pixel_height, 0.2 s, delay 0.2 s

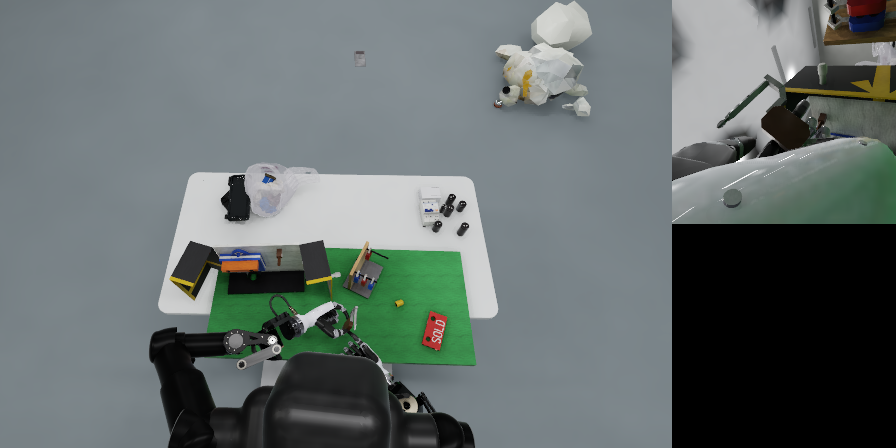R 54 1120 227, -32 -48 82, -25 87 42, 51, tips -57 106 188, -61 178 203, -63 120 151, -83 124 141, -103 129 132. L 43 1107 250, 94 17 -28, 22 33 92, 29, tips 36 112 188, 38 178 198, 43 126 147, 64 131 139, 85 135 132. Camera 1286, 1 88 47, 100 -1 0

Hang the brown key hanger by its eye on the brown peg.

R352339159500500500506t500501500i500500500 L347325179500500500471i500500500m500500500
